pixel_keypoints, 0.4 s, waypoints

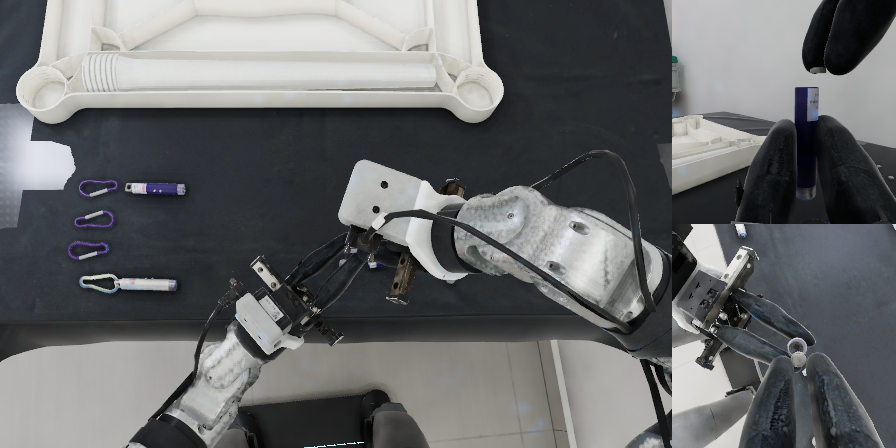R 32 16 561, -57 5 82, 29 -92 26, 7. L 12 28 601, 71 -69 -16, 66 72 -19, 12. Camera 719, 3 -26 -96

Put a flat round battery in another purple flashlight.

R626518503526541504534506502 L428664500519553502505531498
